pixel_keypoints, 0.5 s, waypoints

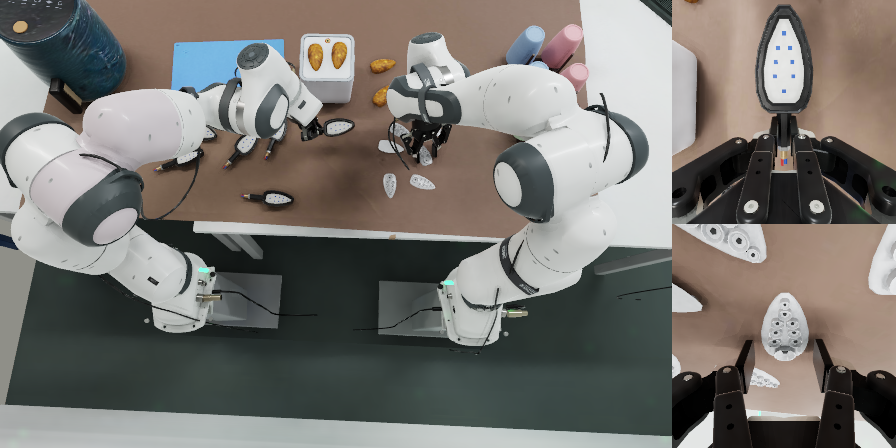R 252 -190 1216, 15 65 75, 94 -32 9, 50. L -50 -253 1163, 33 22 92, 4 97 -25, 14. Camera 1145, 0 -24 -97

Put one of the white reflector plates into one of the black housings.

R589347499586401501592398498 L463329500482365501481354499
